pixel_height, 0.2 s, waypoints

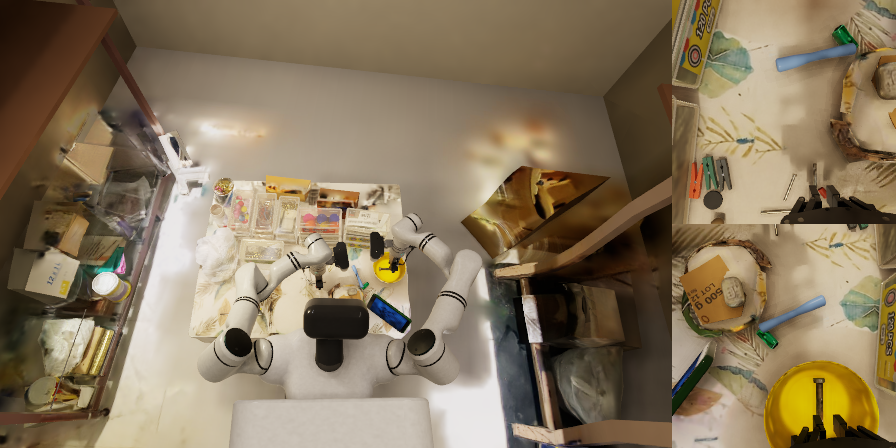R 238 1300 499, 0 100 0, 0 0 100, 17. L -34 1333 442, 0 100 0, 13 0 -99, 14. Camera 1365, 2 89 46, 100 -2 0

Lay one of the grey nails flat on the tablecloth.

R392263078500500500501 L319280034500500500499
